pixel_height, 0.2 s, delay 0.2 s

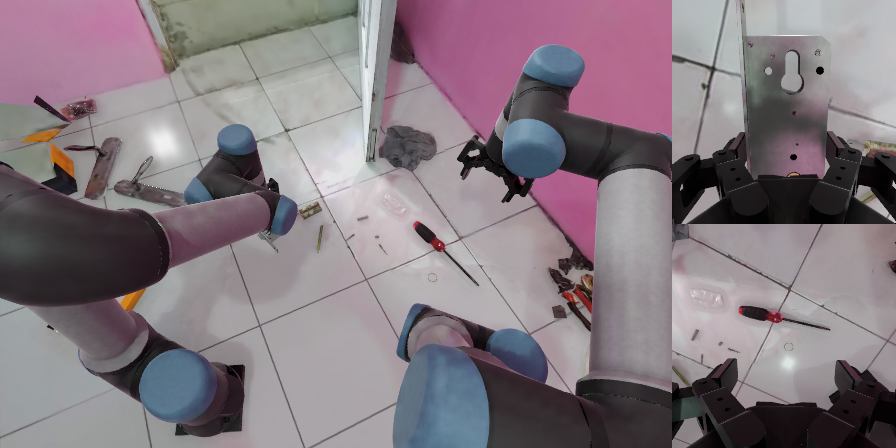R 308 642 474, -2 100 -1, 78 1 -63, 85. L -208 876 555, 0 100 -1, 73 1 68, 65. Camera 956, 0 86 51, 100 0 0

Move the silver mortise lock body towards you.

R485187314 L264226018500500500460
